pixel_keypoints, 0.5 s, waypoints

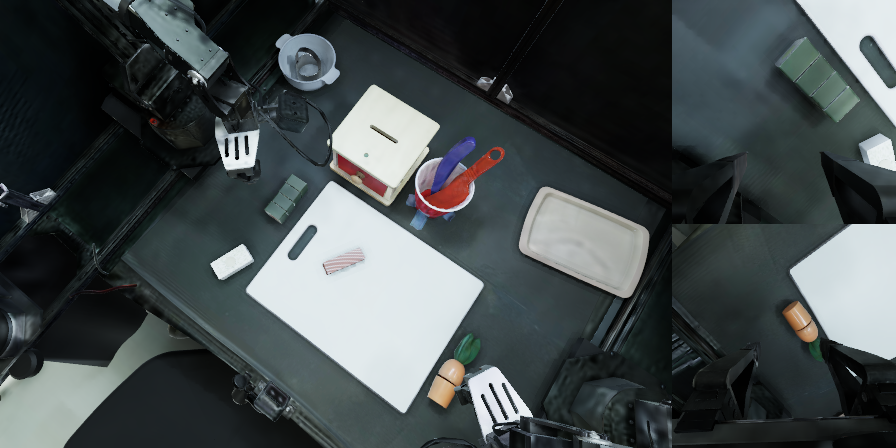R 197 276 522, -15 30 94, -38 -90 22, 65. L -154 -108 653, 5 40 92, 15 90 -40, 57. Camera 703, -2 -24 -97

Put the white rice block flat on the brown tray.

R690817500650832500623742500 L351537454400574484379515464
